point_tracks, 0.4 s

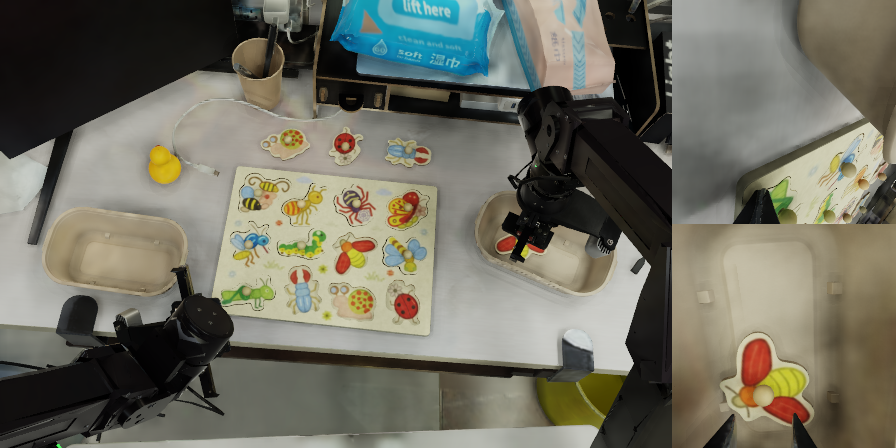R 261 9 880, 6 45 89, -49 79 -37, 24. L -158 113 856, 15 -27 95, -14 -96 -25, 0. Camera 850, 2 -40 -91
0: (547.7, 186.8, 0.773)
1: (533.1, 218.1, 0.888)
2: (520.9, 243.7, 0.872)
10: (183.8, 350.0, 0.742)
11: (215.9, 301.9, 0.853)
12: (218.7, 315.8, 0.858)

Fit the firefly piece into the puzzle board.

0: (542.4, 195.1, 0.797)
1: (528.1, 223.9, 0.913)
2: (515.9, 249.3, 0.897)
